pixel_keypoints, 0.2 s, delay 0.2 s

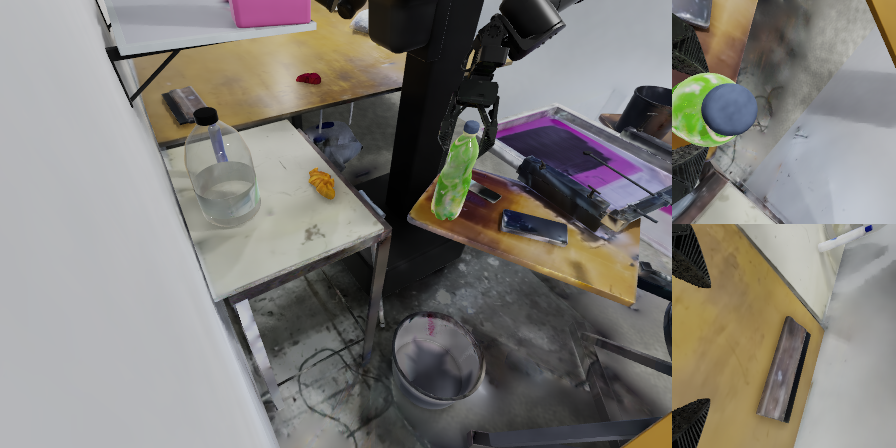R -342 -806 1356, -42 90 -8, -85 -37 39, 95. L 290 -153 778, -16 97 20, -96 -19 18, 59. Camera 645, 0 -70 -71

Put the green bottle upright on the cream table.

L631307468608387466625392473
